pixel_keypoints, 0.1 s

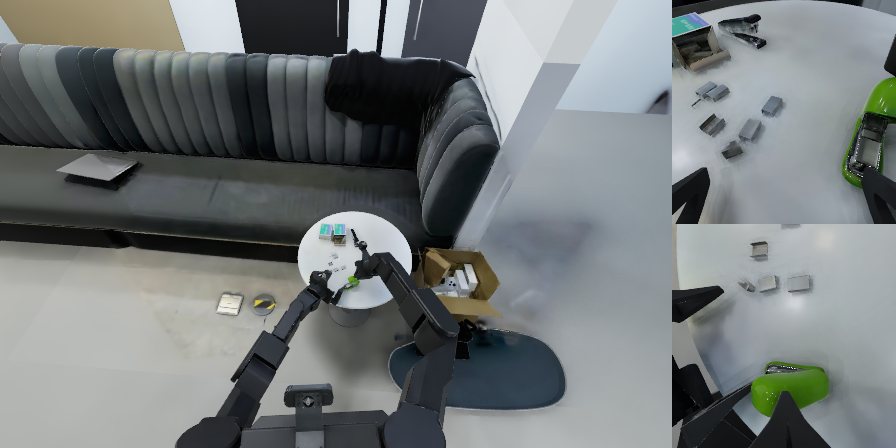R 79 201 1319, -50 42 76, 83 -1 55, 0. L -10 231 1360, 56 -31 77, 78 52 -35, 99. Camera 1229, 0 -62 -78

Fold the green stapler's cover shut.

R535565502515581501519580501 L480605500509598500487572500
